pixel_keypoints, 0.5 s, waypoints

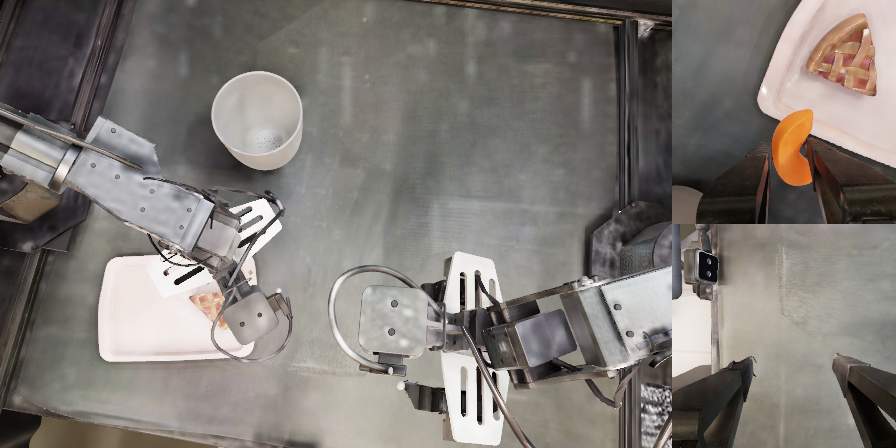R 79 129 479, -38 33 86, 10 -91 39, 52. L -143 41 632, -7 22 97, -84 51 -18, 21. Camera 698, 0 -24 -97

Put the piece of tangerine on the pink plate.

R658670500577751498580636502 L249587483283612488308595483
